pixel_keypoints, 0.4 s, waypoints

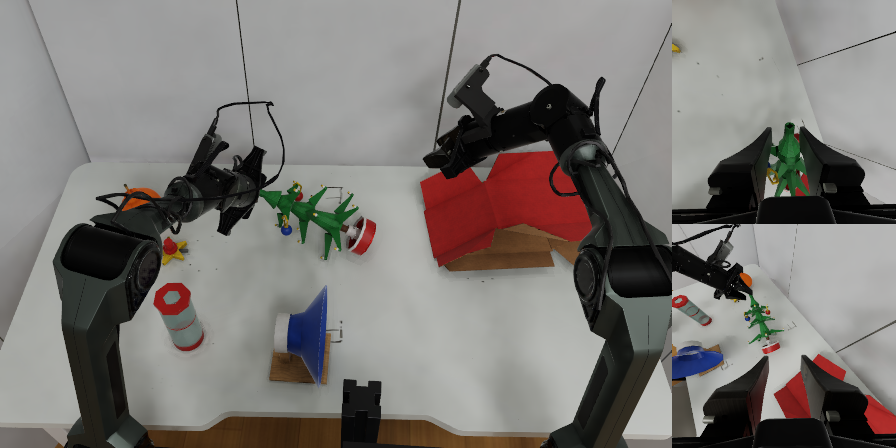R 167 -119 971, -59 13 79, 55 -65 52, 41. L -157 -58 1111, 13 -1 99, 43 -90 -6, 35. Camera 980, 0 -62 -79

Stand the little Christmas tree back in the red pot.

R660364500594407501609377499 L402450516427433514414475515
